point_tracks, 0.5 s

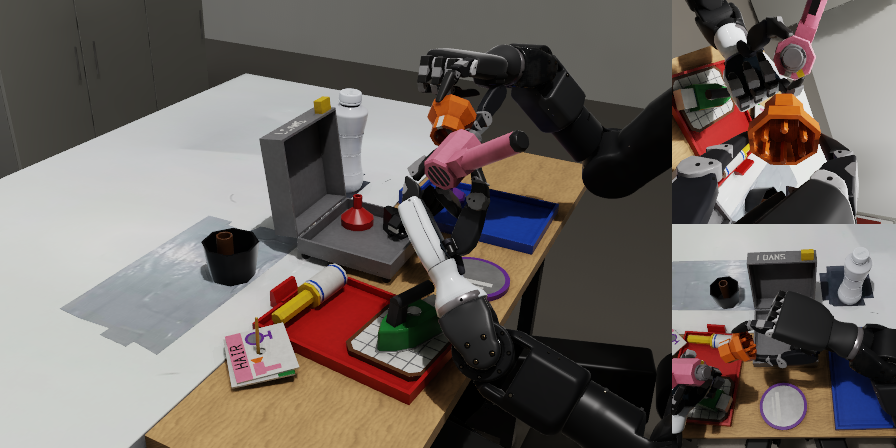R 144 -135 911, -49 76 -44, -50 -65 -57, 53, tips 22 56 204, 18 130 203, 3 68 134, -20 76 137, -43 84 138. L 136 -73 827, 29 -94 -19, -77 -35 54, 41, tips 5 81 186, 9 144 182, 20 97 133, 42 104 129, 65 111 125. Camera 578, 1 -88 -48
0: (487.8, 54.0, 0.964)
1: (462.0, 137.4, 0.932)
2: (437.8, 94.4, 0.891)
3: (0.022, 0.056, 0.204)
4: (0.018, 0.130, 0.203)
5: (0.003, 0.068, 0.134)
6: (-0.020, 0.076, 0.137)
7: (-0.043, 0.084, 0.138)
10: (422.6, 257.5, 0.849)
11: (432.9, 151.9, 0.843)
12: (479.0, 167.9, 0.810)
13: (0.005, 0.081, 0.186)
14: (0.009, 0.144, 0.182)
15: (0.020, 0.097, 0.133)
16: (0.042, 0.104, 0.129)
17: (0.065, 0.111, 0.125)

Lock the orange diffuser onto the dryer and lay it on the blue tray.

0: (504.1, 50.7, 0.954)
1: (461.7, 127.9, 0.928)
2: (458.8, 91.0, 0.879)
10: (422.6, 257.5, 0.849)
11: (436.6, 153.2, 0.840)
12: (475.1, 166.6, 0.813)
